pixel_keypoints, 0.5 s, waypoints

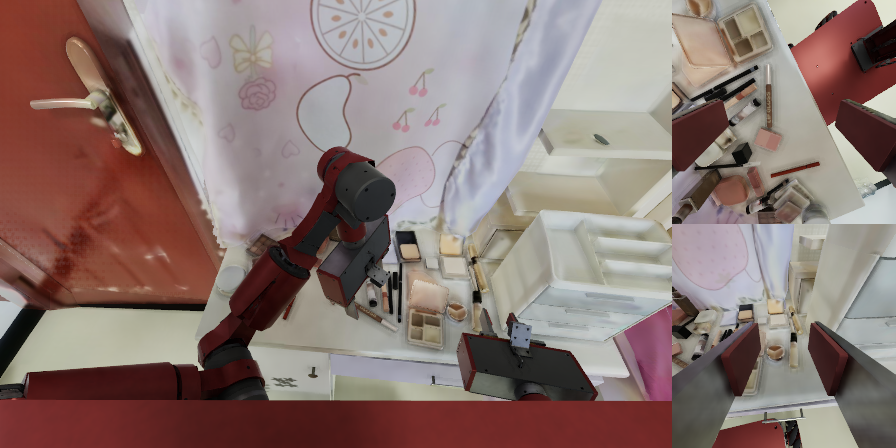R 287 170 566, 17 -41 90, 98 14 -12, 40. L 57 134 623, 19 73 66, -56 63 -54, 91. Base. Head 0 50. Camera 708, 0 -65 -76

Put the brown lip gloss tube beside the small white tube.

R685727500644639499676647501 L505515438505624427539554438 B500500500 E500499
